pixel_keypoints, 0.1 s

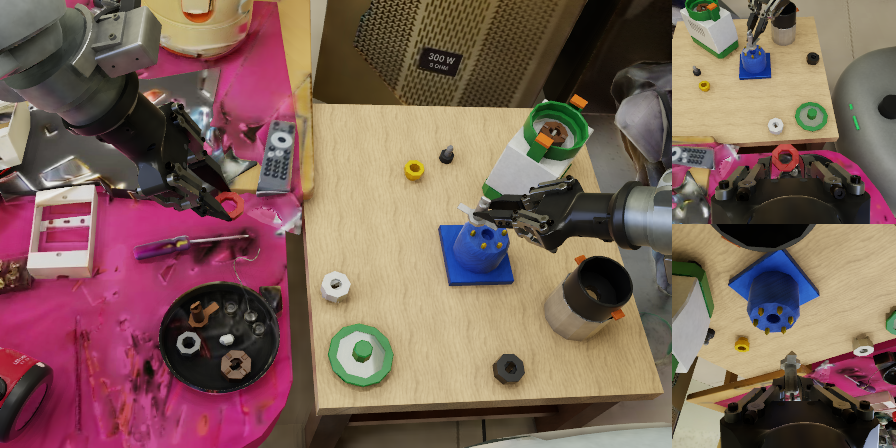R 181 -17 905, -71 -5 70, -52 71 -47, 13. L -112 -22 736, 42 44 79, 6 86 -51, 29. Camera 869, 14 -51 -85

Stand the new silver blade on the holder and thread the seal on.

R748485515657471506652489513 L314372500388480510389454490
